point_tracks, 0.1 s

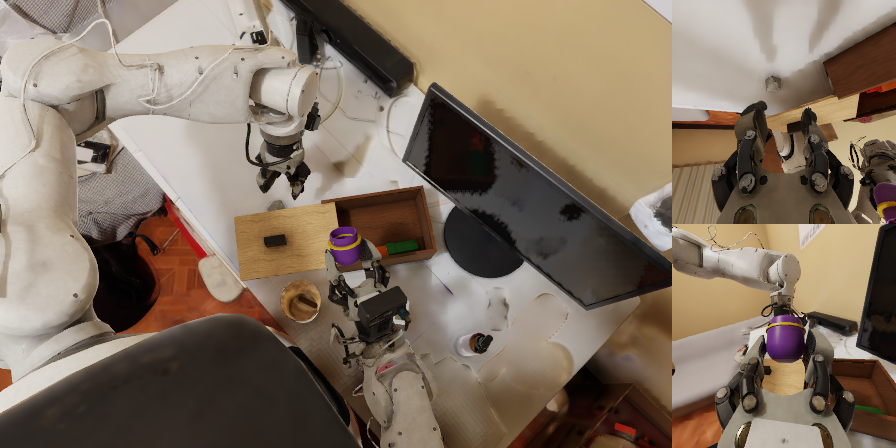R 15 39 845, -36 -93 -1, 89 -34 32, 54. L -100 -68 1010, -6 59 80, 91 36 -20, 44. Camera 1041, 0 -27 -96
0: (371.8, 317.8, 0.846)
1: (324.7, 256.3, 0.834)
2: (365.3, 240.0, 0.857)
10: (282.5, 143.7, 0.913)
11: (299.1, 194.2, 1.004)
12: (269.2, 182.7, 1.016)

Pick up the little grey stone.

0: (371.7, 317.9, 0.846)
1: (336.0, 251.7, 0.840)
2: (354.3, 244.4, 0.851)
10: (282.8, 144.2, 0.920)
11: (297.7, 194.2, 1.011)
12: (268.6, 183.1, 1.022)
